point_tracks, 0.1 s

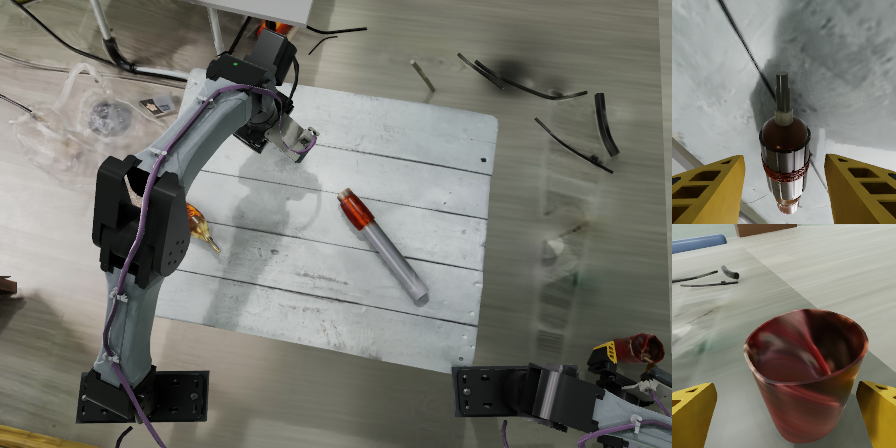R 630 284 1068, 43 -78 45, 88 47 -2, 89. L -128 -179 928, -2 6 100, -57 82 -6, 49. Camera 883, 1 -27 -96
0: (621.2, 410.3, 1.014)
1: (607.9, 344.7, 1.069)
2: (653.7, 369.0, 1.067)
10: (258.2, 109.0, 0.808)
11: (256.4, 142.5, 0.926)
12: (278.0, 112.5, 0.930)

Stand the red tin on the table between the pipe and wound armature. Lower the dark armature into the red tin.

0: (628.7, 406.0, 1.019)
1: (615.4, 340.8, 1.073)
2: (664.6, 364.2, 1.062)
10: (264.5, 114.6, 0.826)
11: (259.4, 146.6, 0.943)
12: (280.3, 117.1, 0.949)
